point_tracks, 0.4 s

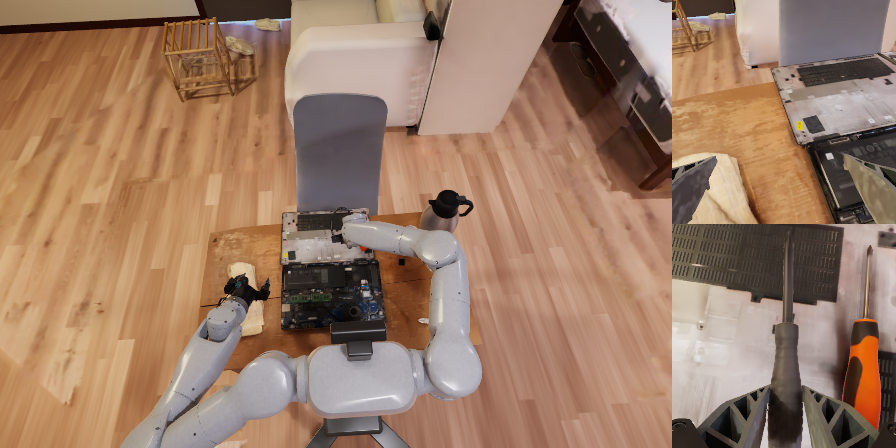R 49 62 1377, -5 17 98, 98 -17 8, 19. L -272 187 1191, 16 -42 89, 98 14 -10, 83. Camera 1285, -2 -50 -87
0: (351.3, 235.5, 1.259)
1: (343.5, 240.6, 1.375)
2: (353.2, 238.9, 1.378)
10: (242.4, 300.2, 1.084)
11: (270.8, 281.0, 1.186)
12: (242.0, 276.2, 1.196)

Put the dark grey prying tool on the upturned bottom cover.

0: (350.9, 240.8, 1.289)
1: (345.8, 245.1, 1.407)
2: (350.6, 244.3, 1.408)
